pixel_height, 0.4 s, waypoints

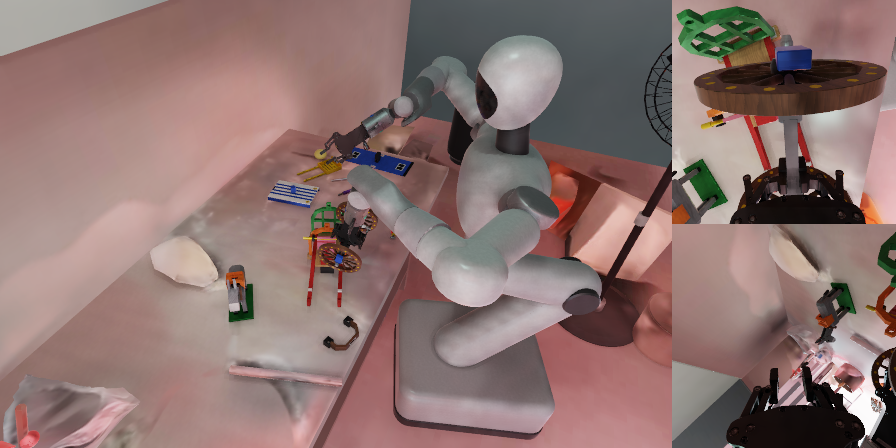R -25 667 1056, -84 42 -36, 54 76 -37, 26. L 28 835 860, -15 95 28, 93 23 -29, 12. Camera 1016, 0 66 75, 100 0 0

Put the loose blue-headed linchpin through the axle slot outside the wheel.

R328156350500500500499 L374247110475480483488
